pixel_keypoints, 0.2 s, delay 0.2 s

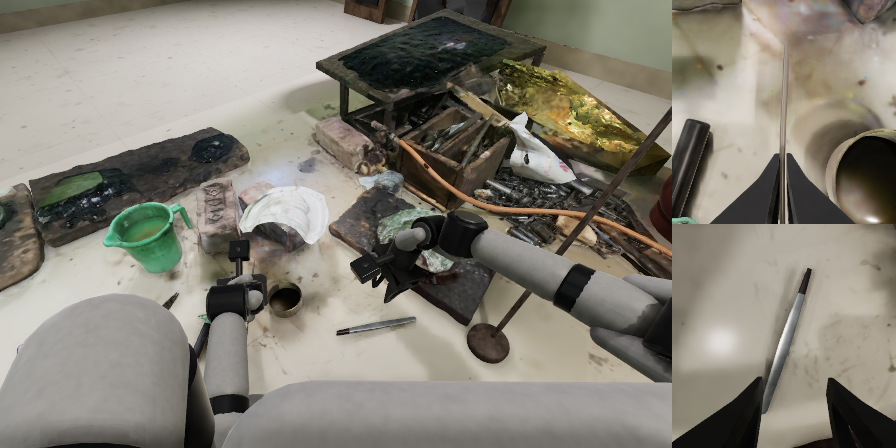R 98 142 702, -29 78 56, -49 -62 61, 40. L -203 150 784, -8 8 99, 99 -8 8, 4. Base. Camera 741, 0 -69 -72

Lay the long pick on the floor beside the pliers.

R569538500555618497537583503 L376607491397595492390595494 B500500500
